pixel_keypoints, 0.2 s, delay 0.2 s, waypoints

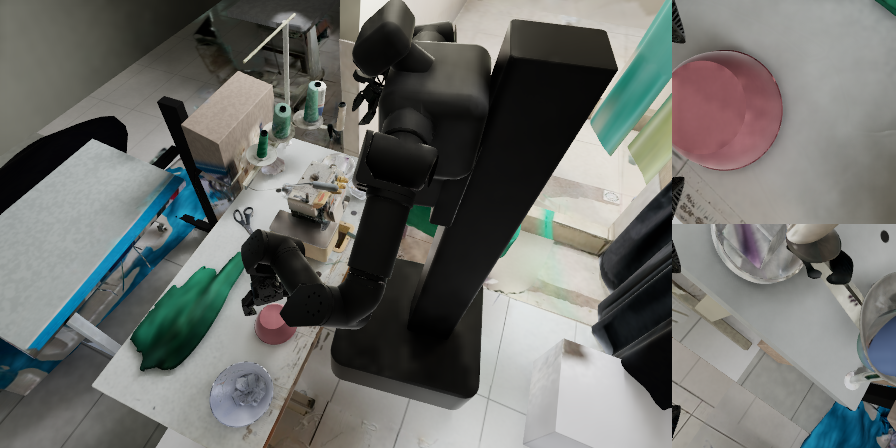R 78 -443 1678, -52 62 59, -24 -77 59, 95. L -192 268 1182, 0 60 80, 95 -24 19, 95. Camera 1197, 0 -60 -80

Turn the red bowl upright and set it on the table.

L432606503456625502419641503
